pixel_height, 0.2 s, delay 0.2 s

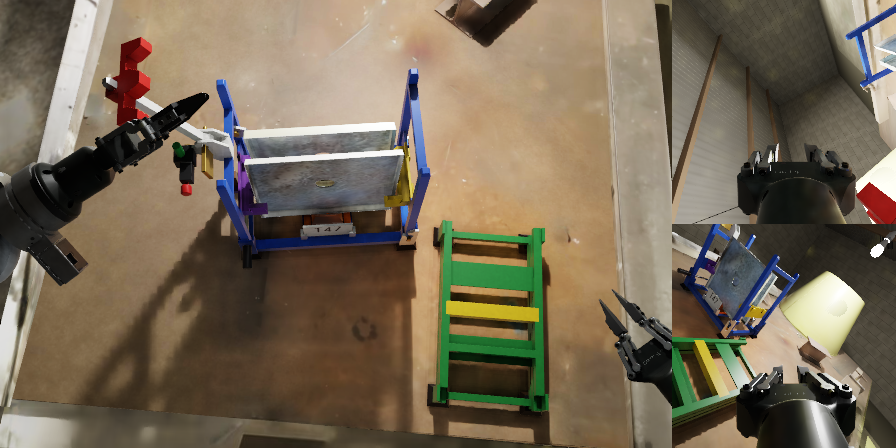R 405 928 197, -41 28 87, 61 -62 49, 21. L -149 611 349, 85 -18 50, -11 87 49, 41. Camera 1149, 0 95 32, 100 0 0

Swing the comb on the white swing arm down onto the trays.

R610301221500500500499 L150118532475480461501
